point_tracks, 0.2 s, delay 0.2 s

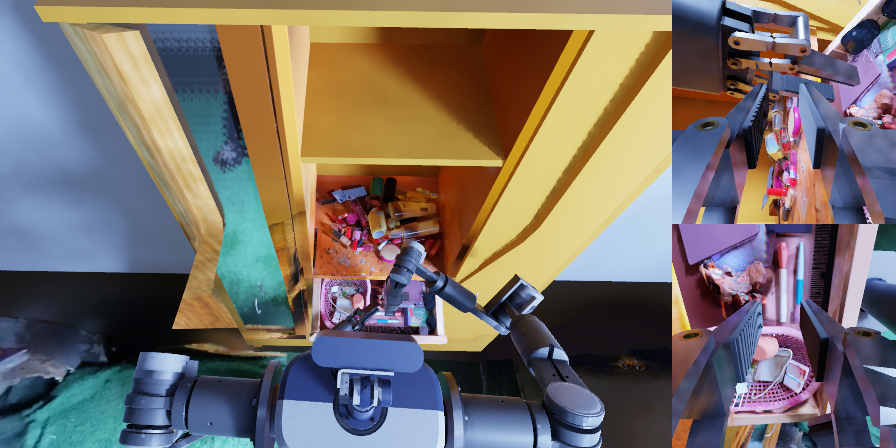R 167 263 1320, 1 40 92, -1 92 -40, 28. L 118 259 1252, 75 -49 45, 2 69 72, 23. Camera 1254, 1 -56 -83
0: (391.2, 295.8, 1.210)
1: (386.8, 297.2, 1.330)
2: (387.4, 311.9, 1.311)
10: (345.5, 331.1, 1.198)
11: (373.9, 311.4, 1.267)
12: (374.5, 304.0, 1.236)

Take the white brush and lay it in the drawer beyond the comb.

0: (391.2, 295.8, 1.210)
1: (386.8, 296.9, 1.330)
2: (387.4, 312.1, 1.310)
10: (334.2, 340.2, 1.181)
11: (363.5, 319.9, 1.250)
12: (364.0, 312.3, 1.219)
